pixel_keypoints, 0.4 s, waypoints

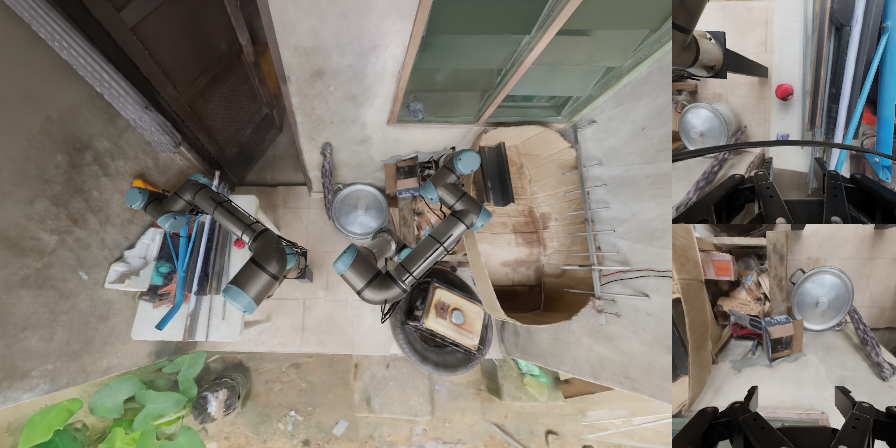R 416 -250 1034, 4 -19 98, -100 -1 4, 88. L -613 -51 1098, 16 12 98, -98 9 15, 52. Camera 1351, -1 -32 -95

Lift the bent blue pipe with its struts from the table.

L323510542338519537353515534
